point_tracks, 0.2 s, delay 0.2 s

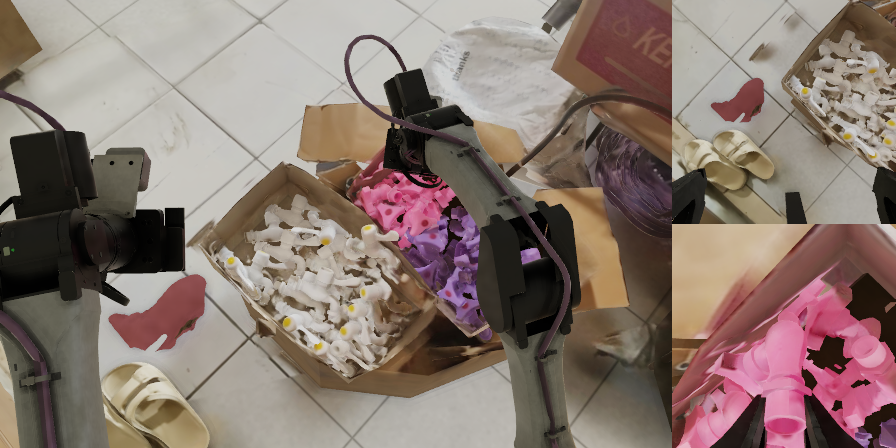R 134 -112 1021, 6 3 100, 99 13 -7, 18. L -228 14 689, 2 -4 100, 100 -1 -2, 84. Camera 1299, 1 -42 -91
0: (418.6, 148.5, 0.901)
1: (402.4, 157.9, 1.022)
2: (424.2, 160.6, 1.020)
10: (97.1, 243.7, 0.569)
11: (185.3, 236.1, 0.688)
12: (96.9, 236.5, 0.690)

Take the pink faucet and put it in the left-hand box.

0: (424.7, 126.9, 0.844)
1: (407.5, 138.4, 0.964)
2: (419.7, 139.7, 0.964)
10: (125.0, 221.3, 0.598)
11: (216.4, 227.1, 0.706)
12: (141.2, 220.4, 0.725)
